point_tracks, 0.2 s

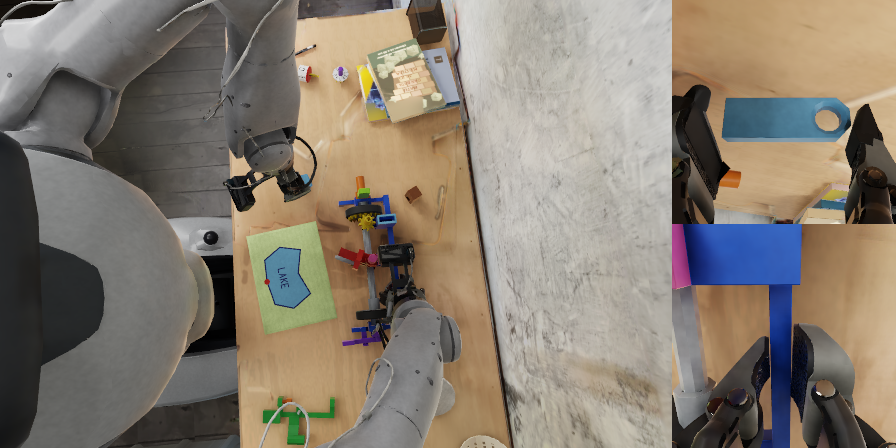R 134 134 895, -4 -23 97, 100 -9 2, 13. L -101 -103 915, 9 17 98, -44 -88 20, 76. Camera 949, 0 -19 -98
0: (408.7, 308.5, 0.778)
1: (389.4, 285.8, 0.894)
2: (404.3, 284.3, 0.895)
10: (278.5, 160.9, 0.797)
11: (282.2, 160.2, 0.924)
12: (299.9, 196.8, 0.906)

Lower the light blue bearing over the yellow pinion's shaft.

0: (406.9, 308.7, 0.781)
1: (390.5, 285.9, 0.897)
2: (399.4, 285.0, 0.898)
10: (304.7, 147.7, 0.765)
11: (302.1, 168.2, 0.885)
12: (317.1, 186.2, 0.869)
